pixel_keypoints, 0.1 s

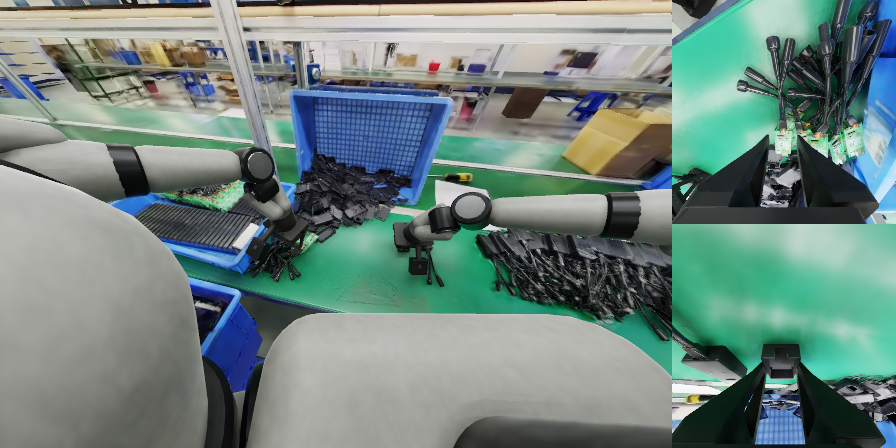R 211 55 597, -1 33 95, -100 -1 -1, 35. L -118 54 534, 9 63 77, -82 -39 41, 34. Base. Camera 482, 0 -70 -72

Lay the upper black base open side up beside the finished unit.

R581509502576526502555526501 L446488505453523502465534509 B500500500
